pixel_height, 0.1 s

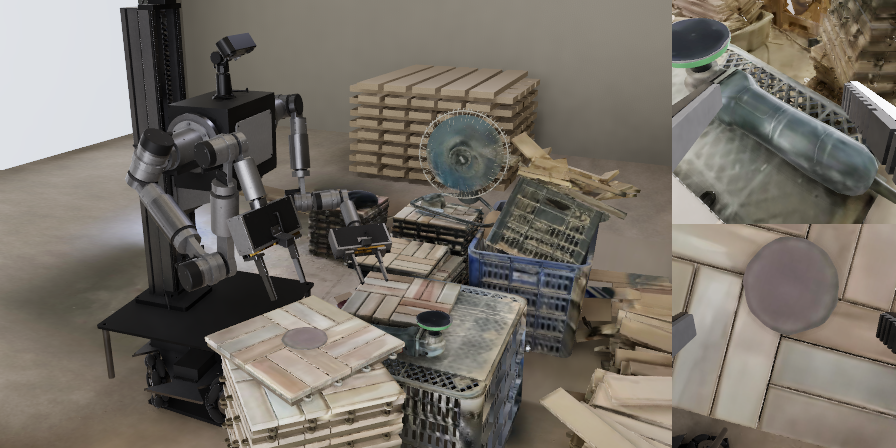R -101 604 1281, 32 92 -21, -56 1 -83, 92. L 101 753 1641, 25 46 -85, -96 1 -28, 60. Camera 918, 0 34 94, 100 0 0

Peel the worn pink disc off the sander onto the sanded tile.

done
